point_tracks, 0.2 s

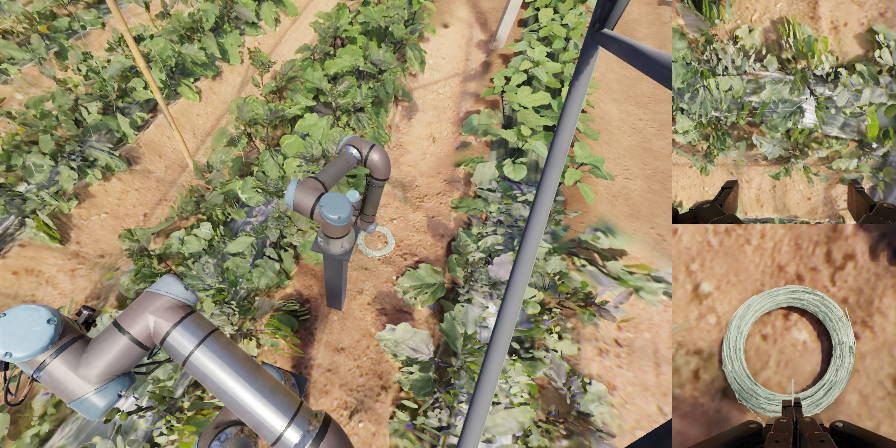R 170 13 2013, 26 53 81, -8 84 -54, 2. L -556 260 700, -43 37 82, -30 80 -52, 88. Camera 1941, 0 -55 -83
0: (359.7, 215.2, 1.917)
1: (363.6, 224.5, 2.019)
2: (363.5, 227.6, 2.008)
10: (61.5, 341.5, 0.601)
11: (57.3, 371.6, 0.672)
12: (93.3, 321.5, 0.728)

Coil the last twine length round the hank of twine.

0: (359.8, 218.5, 1.920)
1: (364.0, 228.0, 2.021)
2: (363.8, 230.7, 2.010)
